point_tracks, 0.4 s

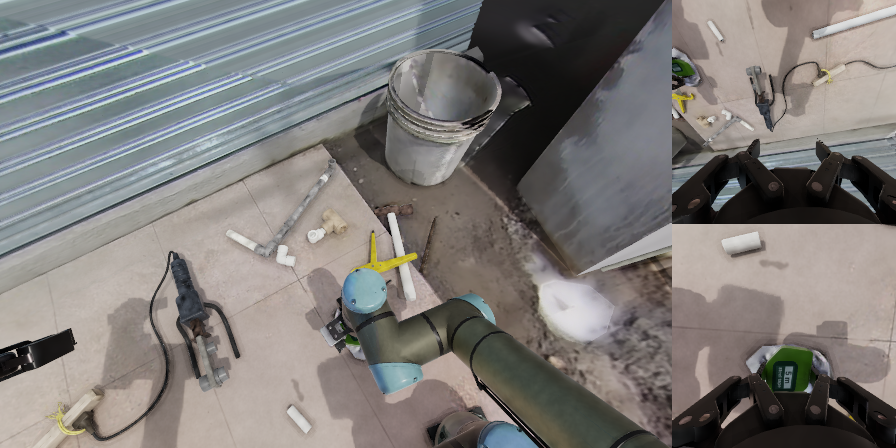R 51 264 832, 0 49 87, -56 -72 41, 68. L -412 170 462, -16 5 99, -94 28 -17, 88. Camera 899, 0 -49 -87
0: (359.4, 319.1, 0.727)
1: (367.1, 346.7, 0.813)
2: (346.3, 316.2, 0.850)
10: (-50.2, 384.7, 0.343)
11: (-8.9, 362.0, 0.453)
12: (77.1, 334.9, 0.471)

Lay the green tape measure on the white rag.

0: (359.6, 319.9, 0.733)
1: (369.5, 350.8, 0.815)
2: (344.1, 313.9, 0.859)
